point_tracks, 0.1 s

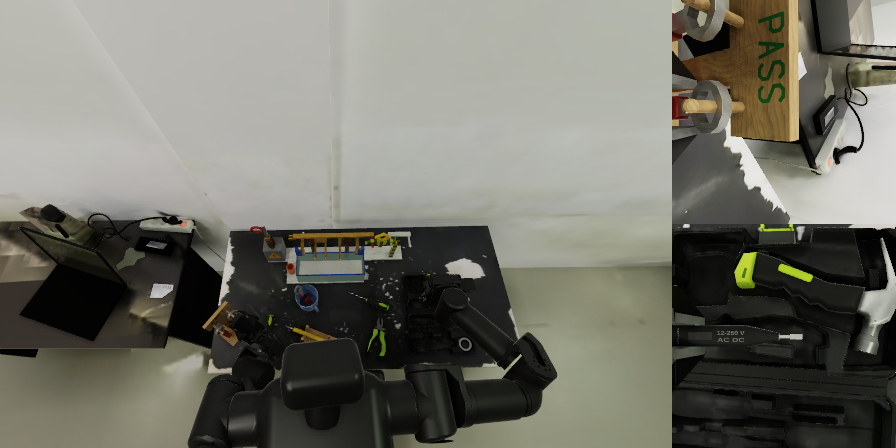R 353 286 1219, -3 44 90, 7 90 -44, 16. L -367 348 1152, -71 -21 67, 58 -72 39, 29. Camera 1300, 0 -47 -89
0: (436.1, 289.5, 1.112)
1: (425.5, 292.7, 1.227)
2: (427.3, 302.0, 1.212)
10: (254.1, 333.1, 1.072)
11: (241.2, 313.0, 1.162)
12: (231.9, 324.1, 1.143)

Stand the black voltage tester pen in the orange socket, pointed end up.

0: (433.3, 291.5, 1.103)
1: (419.9, 294.6, 1.216)
2: (421.7, 299.7, 1.209)
10: (262.6, 338.1, 1.043)
11: (251.3, 316.3, 1.138)
12: (241.1, 327.2, 1.119)
